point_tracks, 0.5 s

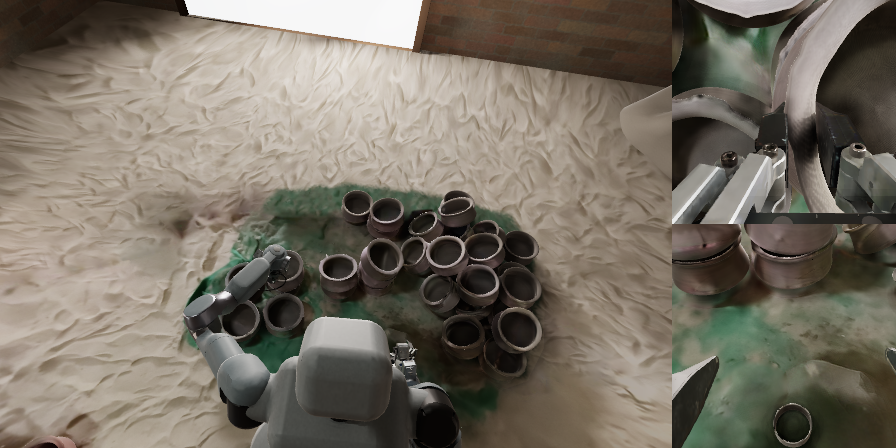R 228 464 1355, -7 -34 94, 100 -5 6, 101. L -284 262 1573, -17 45 88, 44 -76 48, 17. Camera 1626, 1 -56 -83
0: (401.1, 362.5, 1.242)
1: (378.4, 341.9, 1.351)
2: (408.5, 339.7, 1.358)
10: (274.6, 272.1, 1.468)
11: (276.4, 277.4, 1.582)
12: (272.3, 284.1, 1.565)

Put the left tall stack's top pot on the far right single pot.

10: (272.3, 271.0, 1.462)
11: (273.6, 277.7, 1.572)
12: (271.3, 281.3, 1.563)
